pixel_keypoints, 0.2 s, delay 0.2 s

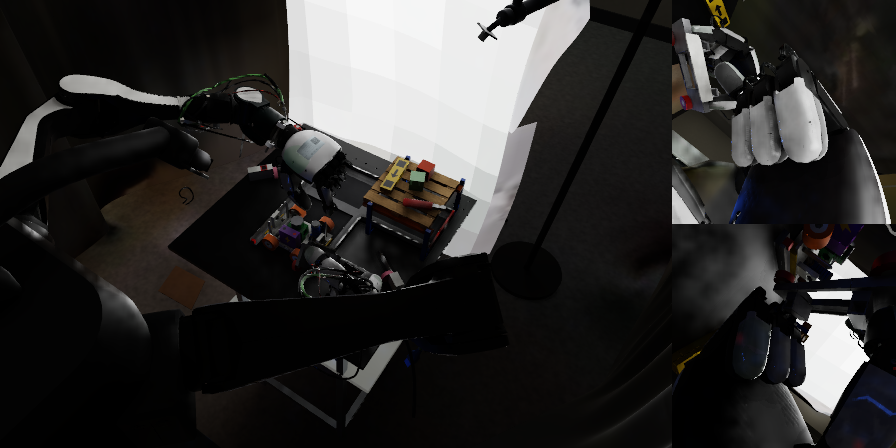R -19 69 997, -32 -81 48, -55 -26 -79, 73, tips 33 119 72, 36 21 79, 23 74 6, 39 72 -7, 54 70 -19. L -36 -34 1030, -10 97 22, 79 21 -58, 38, tips 35 -106 75, 36 -42 78, 19 -74 13, 34 -73 -1, 49 -73 -14. Camera 899, 0 -64 -77

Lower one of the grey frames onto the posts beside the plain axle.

R511638500498558483483550518t500500500i500500500 L493397493498494485473484490t500500500i500499500l500500500
